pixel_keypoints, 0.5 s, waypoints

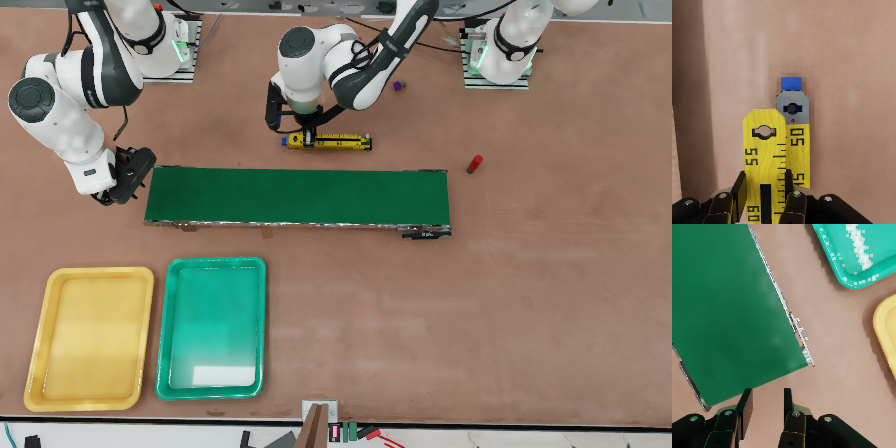R -472 -82 944, -1 32 95, -44 85 -29, 30. L -65 -231 1086, 1 31 95, 3 -95 31, 34. Camera 1036, 1 -32 -95

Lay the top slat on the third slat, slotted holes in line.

R274413500 L469340504472373499472383508
